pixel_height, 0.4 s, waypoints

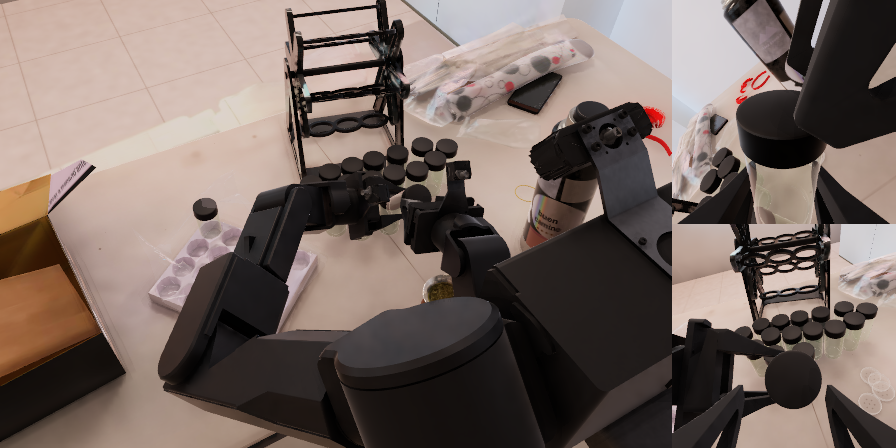R 129 659 606, -30 35 89, 95 17 26, 56. L 108 709 653, 93 24 28, 11 54 -83, 37. Camera 897, 0 76 65, 100 0 0

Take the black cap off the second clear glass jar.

R420196228501502500501 L404204188500500500463
